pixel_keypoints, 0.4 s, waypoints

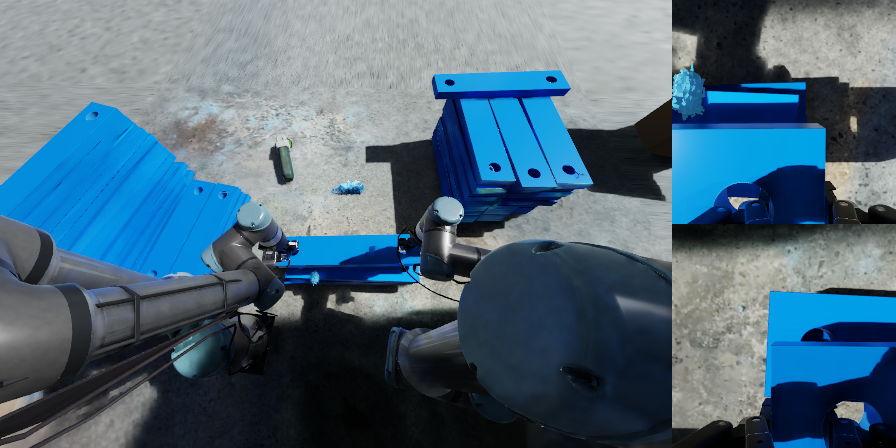R 281 93 818, 5 40 91, -100 2 4, 39. L -191 104 838, 5 41 91, -100 2 4, 39. Camera 968, -5 -40 -91

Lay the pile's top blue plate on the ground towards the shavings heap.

R579476586573498576568497574 L445483586450503574456502576
